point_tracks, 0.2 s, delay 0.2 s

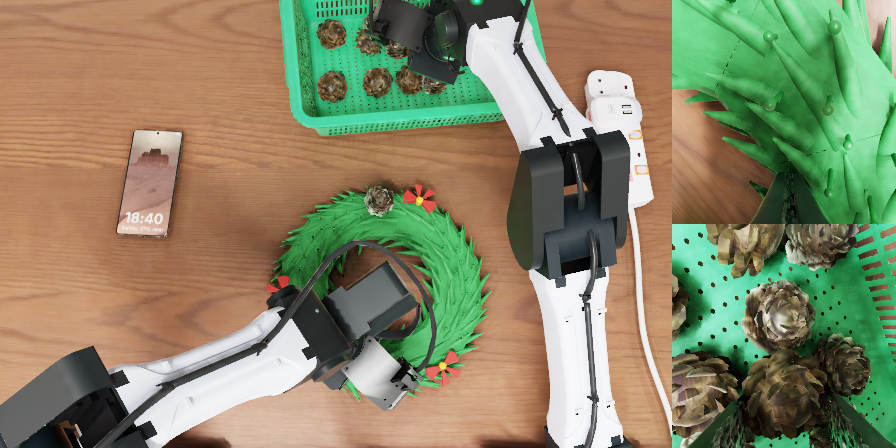R 131 -254 986, -12 -12 98, 30 -95 -8, 37. L 24 146 853, 21 18 96, -64 77 -1, 0. Camera 899, 1 -32 -95
0: (449.8, 36.9, 0.868)
1: (419.8, 68.2, 0.989)
2: (432.2, 29.9, 0.984)
10: (334.6, 337.6, 0.738)
11: (349.8, 345.9, 0.853)
12: (360.0, 333.6, 0.853)

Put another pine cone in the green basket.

0: (453.6, 39.5, 0.877)
1: (428.5, 59.0, 0.996)
2: (432.9, 45.9, 0.995)
10: (324.0, 345.4, 0.753)
11: (334.0, 356.2, 0.868)
12: (344.2, 344.2, 0.870)
